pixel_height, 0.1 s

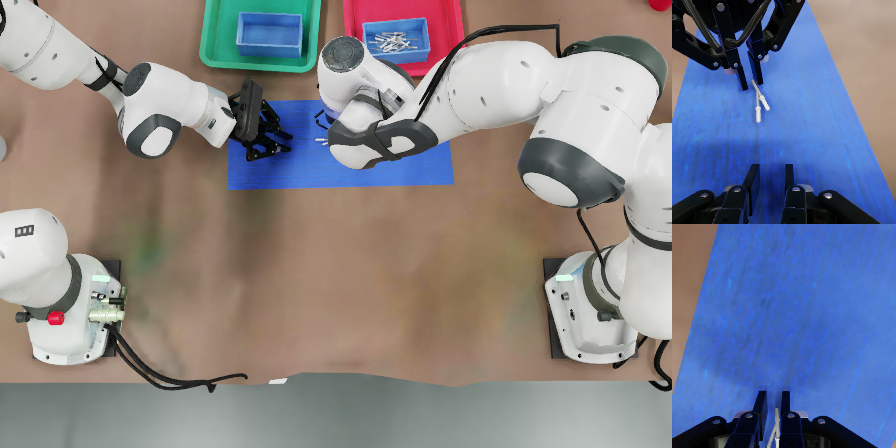R 2 1240 491, 1 100 0, 36 0 -93, 15. L -125 1240 472, 69 72 -7, -11 0 -99, 24. Camera 1257, -1 97 23, 100 1 0

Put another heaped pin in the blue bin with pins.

R344134016500500500499 L285143015499500501501
